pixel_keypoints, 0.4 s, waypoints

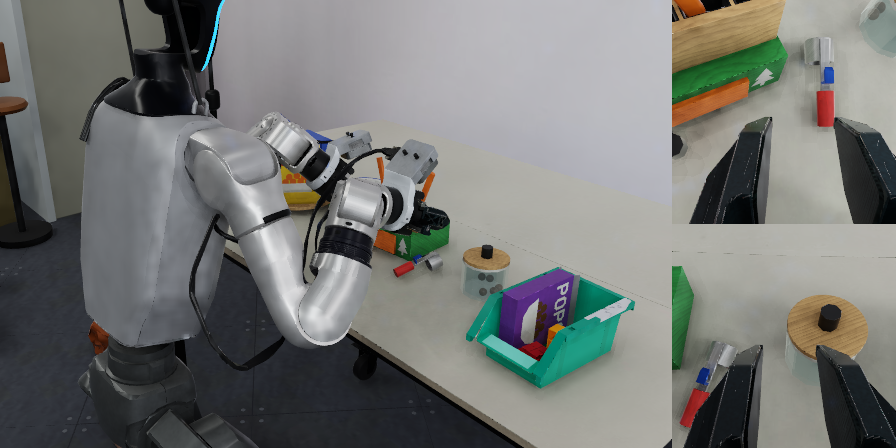R 140 -9 1018, 69 14 71, 65 31 -69, 24. L 52 -23 1122, 74 58 34, 27 20 -94, 28. Camera 526, 0 -92 -40

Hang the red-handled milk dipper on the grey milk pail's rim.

R572454437606459450632471456 L507470461562549487549532480
